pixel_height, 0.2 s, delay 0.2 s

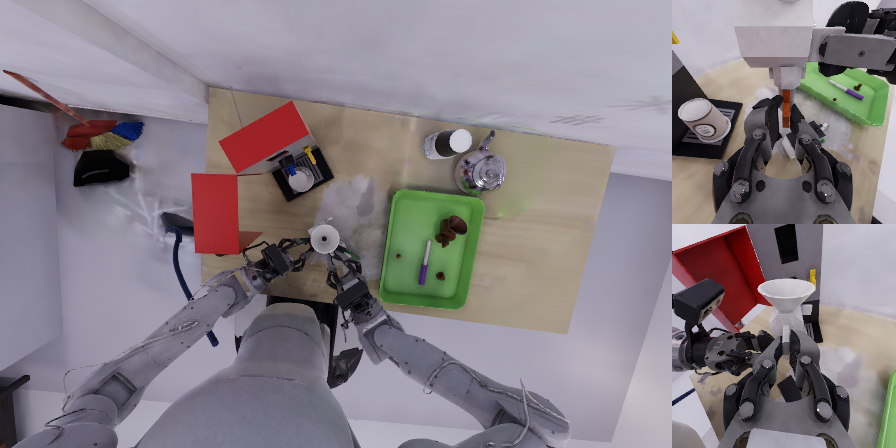R -8 685 -194, -51 14 85, 85 21 48, 8. L -55 748 -188, 86 19 48, 51 -14 -85, 8. Camera 912, 1 98 -18, 100 -1 0

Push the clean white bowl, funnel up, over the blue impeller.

R331252226500500500492 L313243164500500500516
